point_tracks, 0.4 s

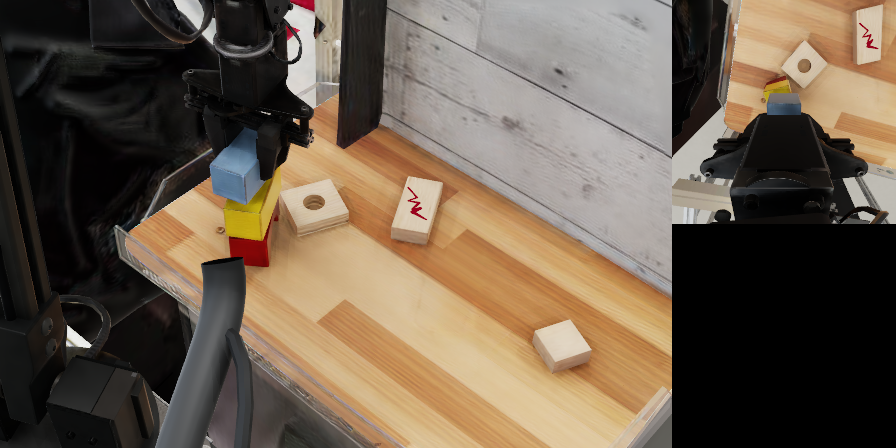R -62 -53 759, 0 71 71, 89 32 -32, 28. Camera 598, 0 -70 -72
0: (240.3, 10.9, 0.674)
1: (221.9, 141.6, 0.767)
2: (279.6, 161.8, 0.751)

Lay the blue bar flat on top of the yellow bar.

0: (239.0, 8.7, 0.675)
1: (237.5, 145.1, 0.763)
2: (261.4, 153.4, 0.757)
